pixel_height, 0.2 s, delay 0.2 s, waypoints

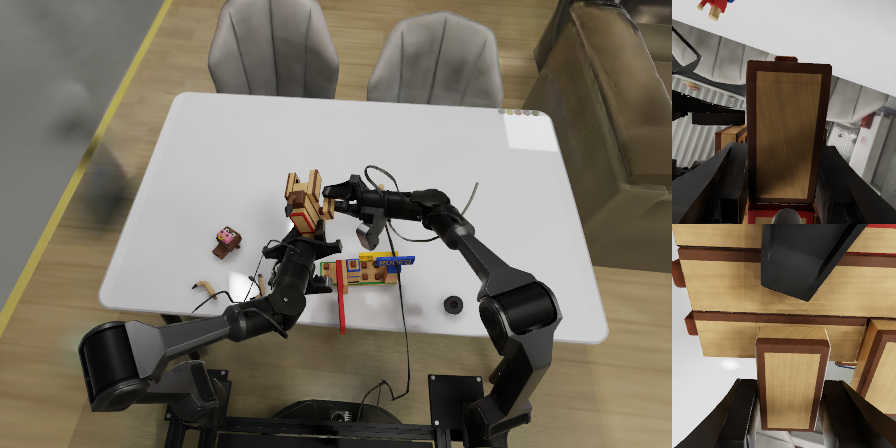R -6 720 484, -91 28 30, -27 -96 7, 31. L -54 730 421, 15 35 92, -96 28 5, 31. Camera 960, 0 86 51, 100 0 0

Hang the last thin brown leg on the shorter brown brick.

R332202232499501499469 L310228230501499499469
